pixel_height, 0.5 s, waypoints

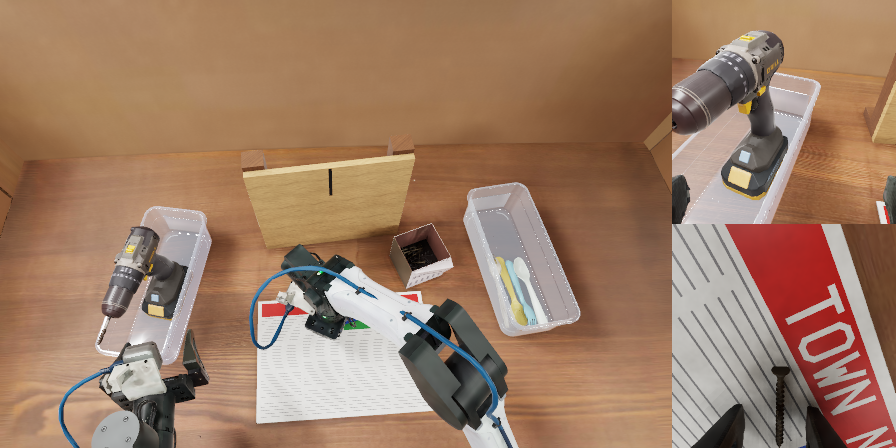R -18 915 265, -2 100 3, 39 -2 92, 29. L -288 724 171, -20 24 95, 98 -2 21, 95. Camera 933, -1 88 47, 100 1 0

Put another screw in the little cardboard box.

R334318025502498501471 L159345209500500500501
